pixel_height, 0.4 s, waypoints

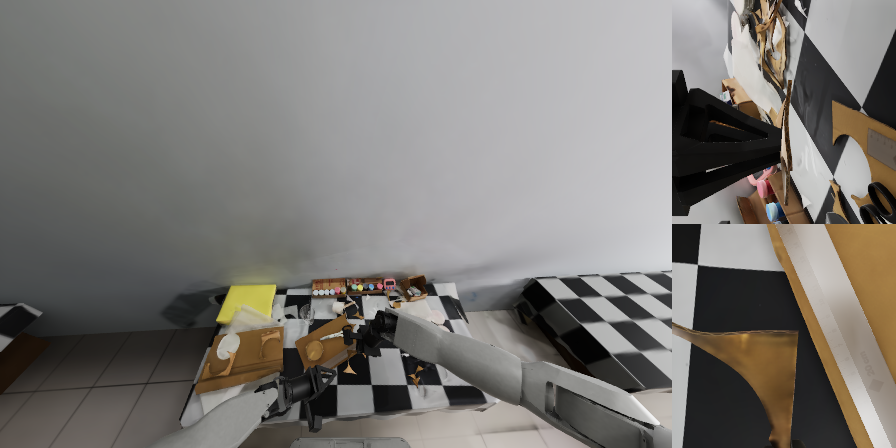R 92 845 245, -39 91 -13, -9 11 99, 6. L -13 795 156, 85 41 34, -39 91 -14, 31. Base. Camera 973, 0 64 77, 100 0 0

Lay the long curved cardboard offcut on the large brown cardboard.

R359351127499500500494 L331376177500500500501 B500500500
